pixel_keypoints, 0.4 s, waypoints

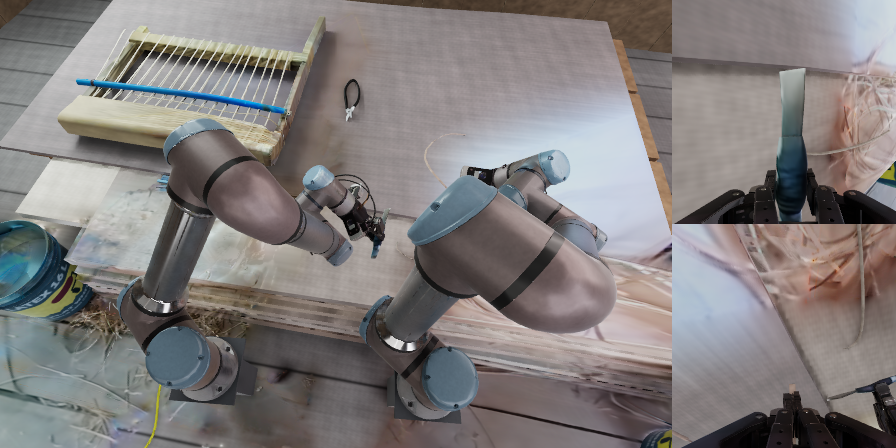R 353 -86 1058, -41 12 90, -62 69 -37, 3. L 131 41 1141, 60 55 58, 72 -6 -69, 31. Camera 1107, 1 -47 -88

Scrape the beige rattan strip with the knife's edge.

R644431580616457563617461565 L544497493567528502561529483
